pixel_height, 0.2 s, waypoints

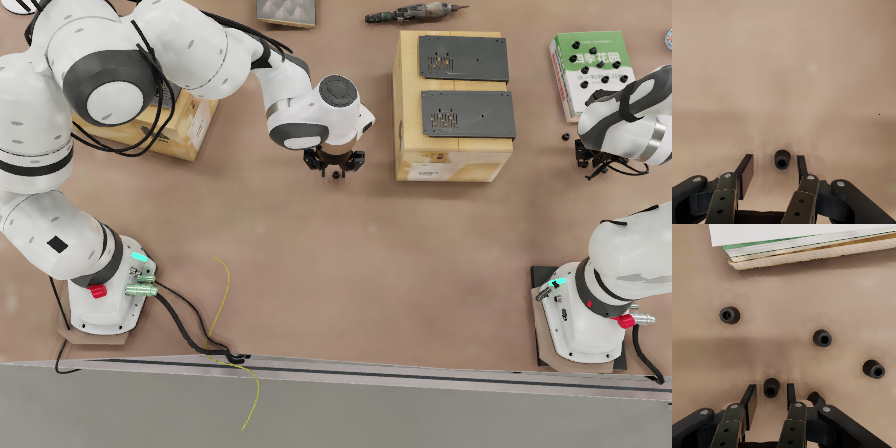R 630 1181 573, 0 100 0, 100 0 -3, 32. L 6 1181 543, -1 100 0, 100 1 -3, 45. Camera 1205, 1 94 33, 100 -1 0

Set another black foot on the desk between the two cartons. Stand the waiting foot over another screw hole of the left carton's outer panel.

R587162017499499500501 L336173016500500499499
